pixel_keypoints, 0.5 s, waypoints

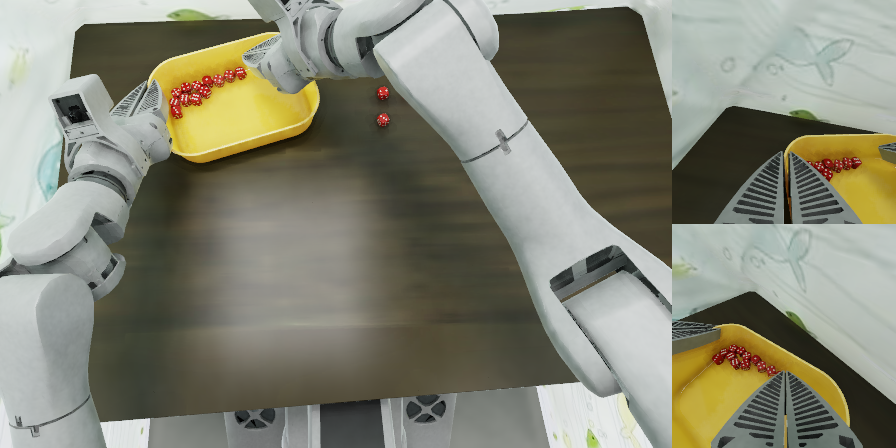R -130 -253 663, -58 -22 78, 60 -77 23, 0. L -279 -202 654, -7 -69 72, 98 -19 -8, 5. Camera 640, 3 -26 -97

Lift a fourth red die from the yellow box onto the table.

R440263557401276549409263548 L295363500324298500310303500
